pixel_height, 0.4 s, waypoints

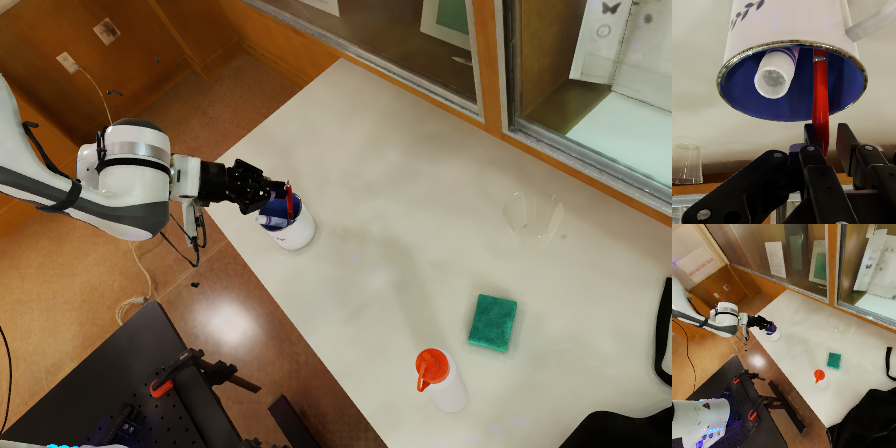R -338 614 549, 67 71 21, -29 -1 96, 20. Camera 730, -28 78 56, 94 34 0

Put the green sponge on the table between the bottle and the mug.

R266183153499498501511
